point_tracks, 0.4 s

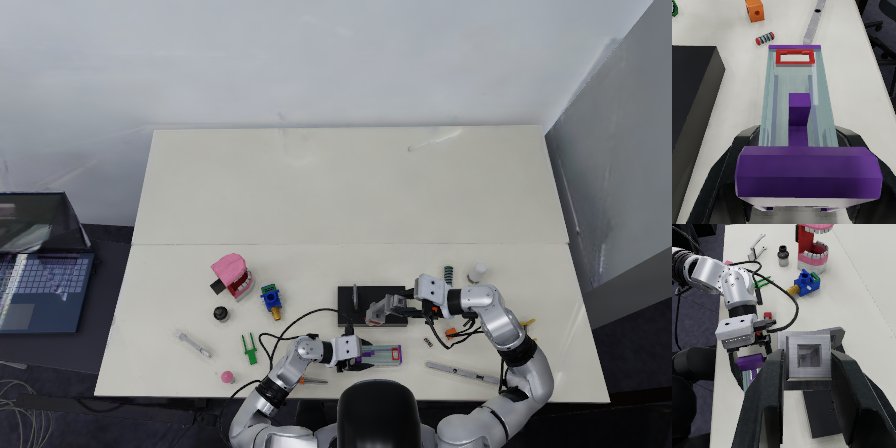R 128 160 933, -86 12 50, 15 -86 48, 24. L 76 305 1077, 89 19 43, 3 89 -45, 40. Camera 1138, -1 -45 -89
0: (458.6, 301.4, 0.873)
1: (398.5, 314.2, 0.922)
2: (400.4, 293.4, 0.943)
10: (322.2, 351.9, 1.026)
11: (369.5, 368.9, 1.063)
12: (367.9, 342.4, 1.091)

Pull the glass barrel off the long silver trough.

0: (455.3, 301.7, 0.893)
1: (397.2, 307.4, 0.949)
2: (398.2, 298.1, 0.958)
10: (323.9, 353.1, 1.034)
11: (370.2, 362.0, 1.080)
12: (369.8, 353.2, 1.089)
